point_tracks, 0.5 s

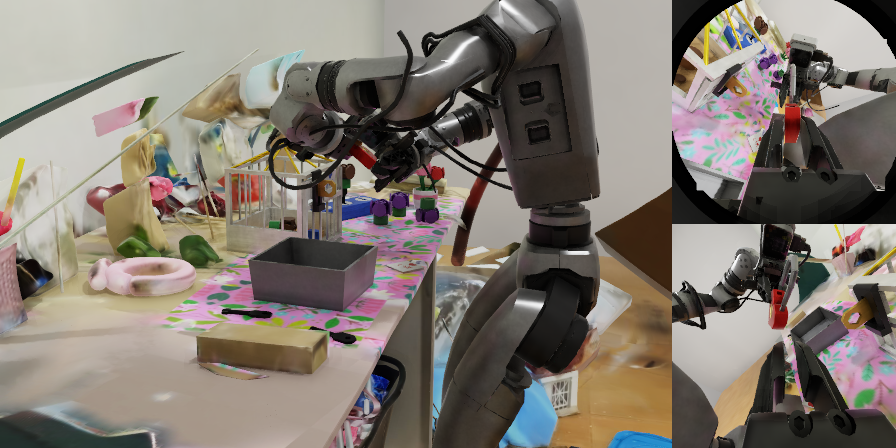R 65 -86 1272, -41 19 -89, -67 60 44, 12. L 24 -110 1208, 45 14 88, 64 -74 -21, 16. Camera 368, 0 -97 -24
0: (405.4, 157.8, 1.379)
1: (386.2, 160.8, 1.265)
2: (371.6, 174.0, 1.279)
10: (313.2, 127.1, 1.102)
11: (360.6, 137.8, 1.204)
12: (344.5, 156.9, 1.211)

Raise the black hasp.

0: (421.2, 181.8, 1.363)
1: (374.8, 197.1, 1.276)
2: (361.5, 199.9, 1.301)
10: (312.8, 121.8, 0.994)
11: (318.5, 154.0, 1.111)
12: (305.7, 161.5, 1.107)
